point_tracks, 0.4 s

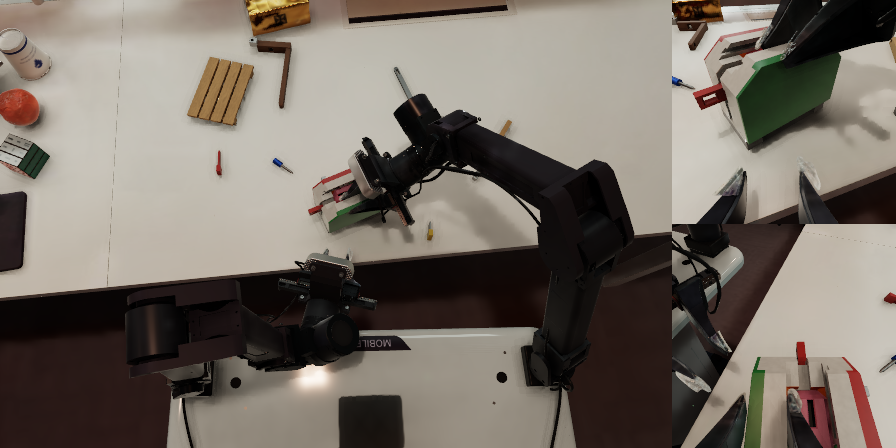R 29 -38 864, -79 49 37, -41 -87 29, 24. L 1 63 882, 22 -77 60, 97 21 -8, 34. Camera 902, -1 -33 -95
0: (409.2, 166.4, 0.819)
1: (357.4, 213.3, 0.857)
2: (347.2, 192.4, 0.870)
10: (320.9, 317.8, 0.810)
11: (351.2, 262.3, 0.879)
12: (322.0, 255.8, 0.884)

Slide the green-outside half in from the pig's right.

0: (409.1, 166.3, 0.819)
1: (358.7, 216.1, 0.856)
2: (345.7, 189.4, 0.872)
10: (320.9, 317.8, 0.810)
11: (351.5, 262.4, 0.879)
12: (321.7, 255.7, 0.884)
